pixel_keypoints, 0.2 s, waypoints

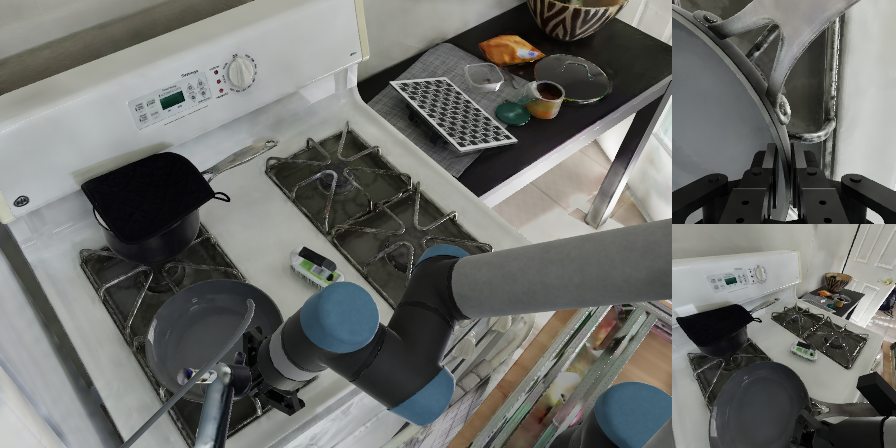R -114 228 914, -43 45 78, 52 83 -19, 8. Camera 921, 1 -65 -76

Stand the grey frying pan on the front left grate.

R459693478414700484440763476
